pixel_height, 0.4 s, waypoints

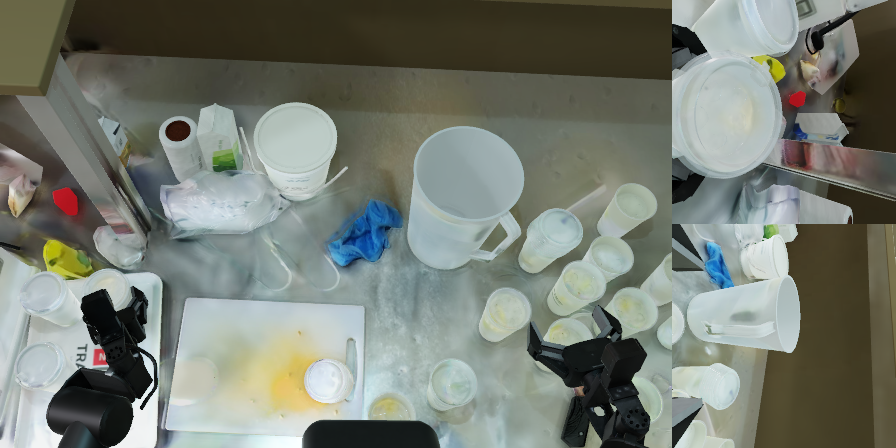R 383 975 319, -22 26 94, 97 -1 23, 107. L -422 1173 401, -38 50 78, 90 0 43, 76. Camera 1268, 1 90 44, 100 -1 0

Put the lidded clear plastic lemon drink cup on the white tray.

L116302085500500500459
